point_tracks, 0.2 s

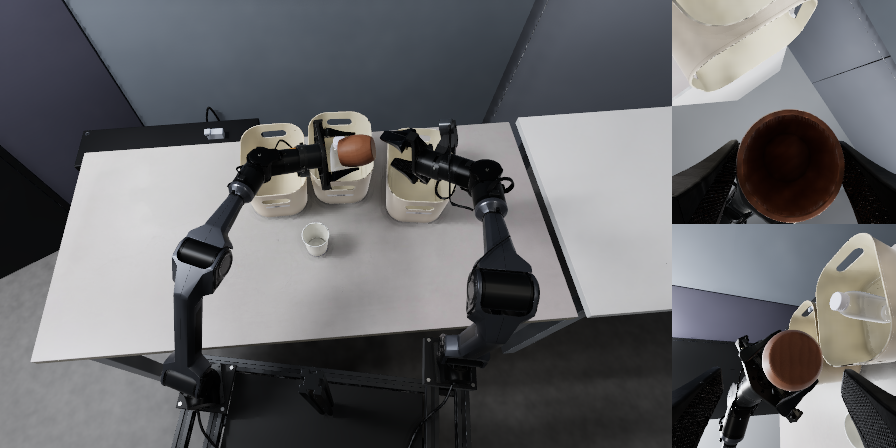R 129 -167 926, -75 -39 53, 34 46 82, 93. L 34 -173 983, 95 -17 27, -13 -98 -15, 75. Camera 1062, -2 -46 -89
0: (440.1, 166.7, 0.862)
1: (387.0, 134.1, 0.879)
2: (398.5, 164.6, 0.972)
10: (301.6, 158.0, 0.950)
11: (347.5, 131.8, 0.976)
12: (352.5, 171.6, 0.990)

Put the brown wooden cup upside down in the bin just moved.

0: (440.0, 166.7, 0.862)
1: (386.8, 133.9, 0.879)
2: (398.4, 164.8, 0.973)
10: (300.5, 155.6, 0.942)
11: (347.2, 131.4, 0.965)
12: (352.1, 165.2, 0.977)
